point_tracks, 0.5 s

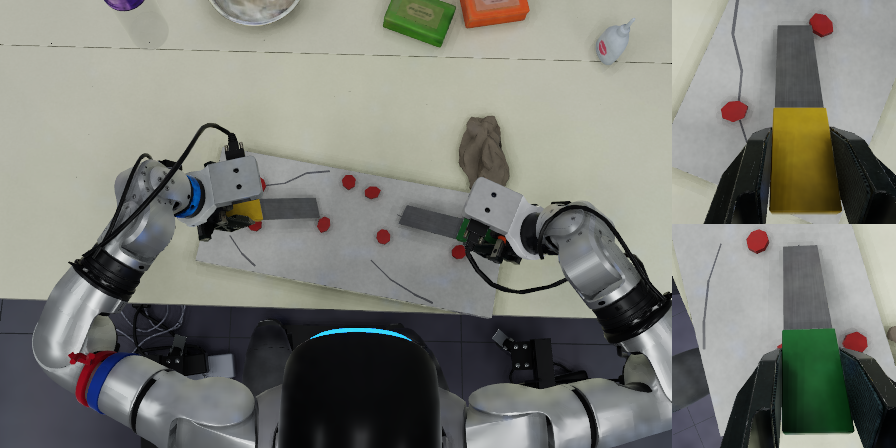R 182 11 847, -49 0 87, 42 -87 24, 31. L -119 -19 853, 52 11 85, 21 95 -25, 31. Camera 921, 0 -20 -98
0: (546.5, 233.6, 0.742)
1: (468.1, 250.1, 0.841)
2: (482.6, 215.5, 0.853)
10: (179.9, 195.5, 0.751)
11: (249.0, 227.7, 0.846)
12: (242.2, 191.0, 0.859)

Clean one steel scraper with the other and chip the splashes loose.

0: (560.0, 268.6, 0.743)
1: (483.2, 266.9, 0.845)
2: (488.9, 253.2, 0.849)
10: (154.2, 225.5, 0.746)
11: (225.9, 237.9, 0.846)
12: (223.0, 223.4, 0.850)
